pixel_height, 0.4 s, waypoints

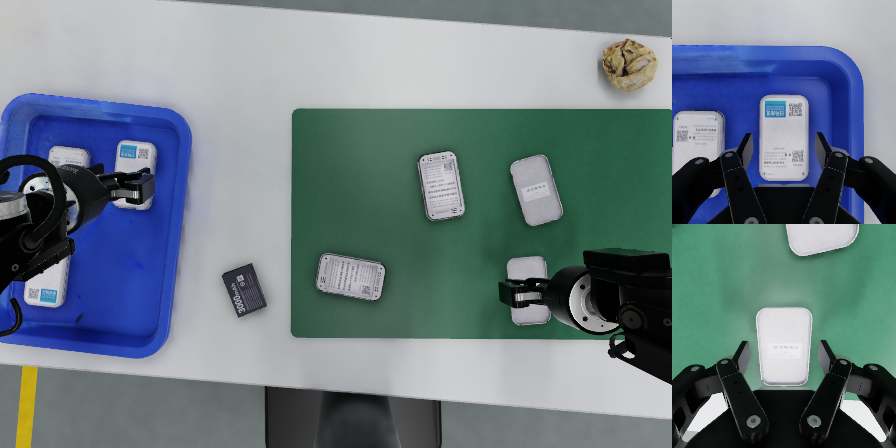R 290 663 -81, 0 100 0, 100 0 8, 74. L -320 647 83, 3 94 34, 99 1 -10, 67. Camera 695, -1 100 1, 100 1 0

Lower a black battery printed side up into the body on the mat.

R535283032500500500501 L138188050501540498499
